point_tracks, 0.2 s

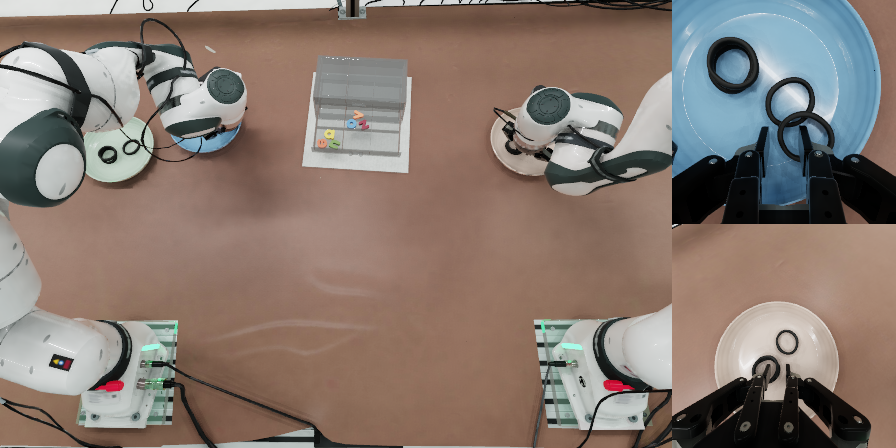R 484 -196 1122, 29 3 96, 73 63 -24, 28. L -302 -261 1174, -26 0 97, 73 -65 20, 28. Camera 1046, -3 -32 -95
0: (530.6, 137.8, 1.008)
1: (516.6, 142.4, 1.128)
2: (532.2, 153.4, 1.117)
10: (224.3, 116.5, 1.058)
11: (230.6, 121.7, 1.179)
12: (216.6, 132.5, 1.169)

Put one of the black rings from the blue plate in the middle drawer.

10: (224.2, 116.5, 1.058)
11: (226.5, 124.8, 1.176)
12: (220.6, 129.3, 1.172)
